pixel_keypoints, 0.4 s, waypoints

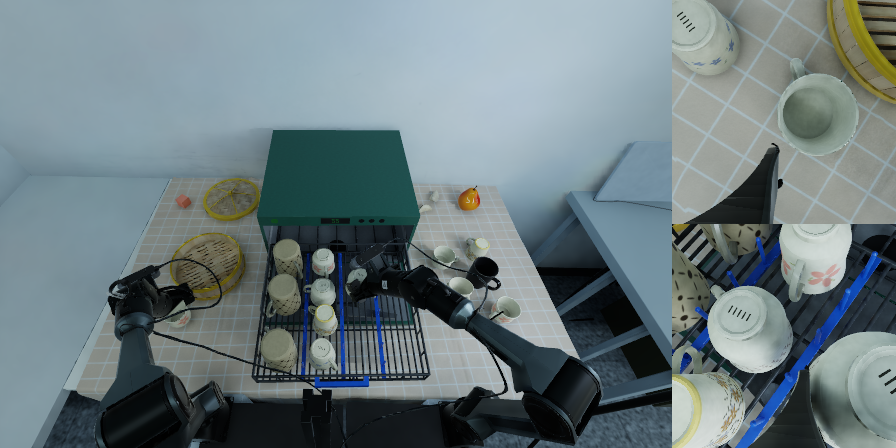R 64 145 784, -43 12 89, 79 -43 44, 64. L -433 217 795, -18 34 92, 83 -45 32, 88. Camera 897, 2 -62 -78

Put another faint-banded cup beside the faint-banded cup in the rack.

R553587497515592503536570494 L318620511356612511310645505
